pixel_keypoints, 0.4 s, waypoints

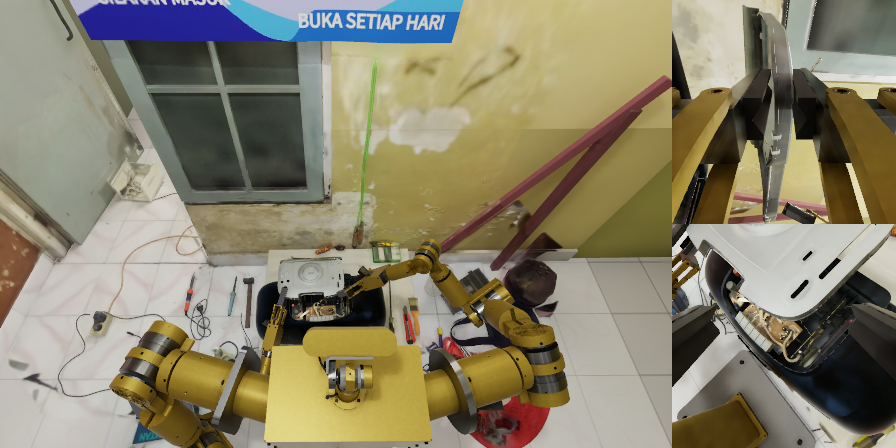R 37 239 1371, -59 31 74, 61 -43 67, 91. L -200 269 1415, 19 -89 42, -11 -44 -89, 14. Camera 1787, 1 -56 -83

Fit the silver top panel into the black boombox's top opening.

R530584500501606500518582500 L450682476457633490457636480
